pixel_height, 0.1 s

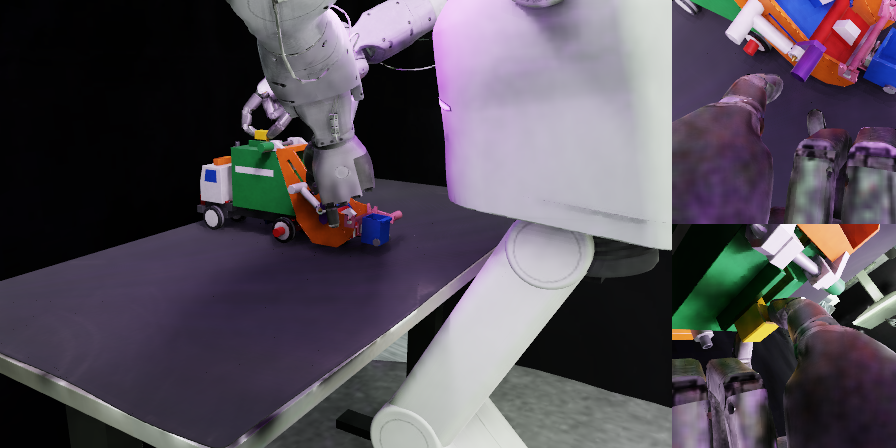R -139 143 1191, -26 86 -44, 85 -1 -53, 24, tips -39 -79 198, -35 -110 197, -18 -75 99, 1 -78 91, 19 -87 80. L -16 229 995, -8 46 88, 55 76 -35, 34, tips -46 74 198, -43 117 198, -17 75 101, 3 76 93, 21 82 84. Camera 338, 0 26 97, 100 0 0

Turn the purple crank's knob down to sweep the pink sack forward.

R263134195500500500477i500500500 L326201108500500500502t500501500
